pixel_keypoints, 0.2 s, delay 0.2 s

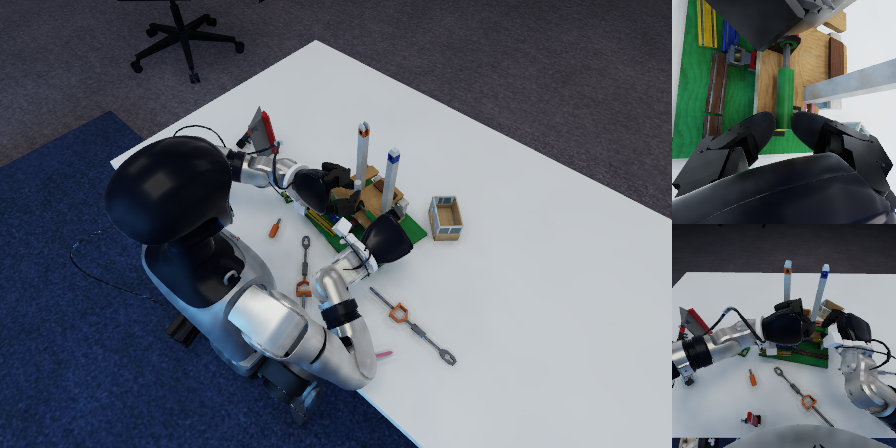R 94 8 855, 5 -15 99, 64 -75 -15, 13, tips -12 74 127, -12 95 125, -49 43 59. L 42 -72 853, 89 -19 42, 41 73 -54, 12, tips 5 72 124, 7 91 130, 46 40 57. Camera 794, 0 -58 -81

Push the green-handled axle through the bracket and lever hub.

R547519503541508501547498503i500500500 L467462500523453504518443496i500500500
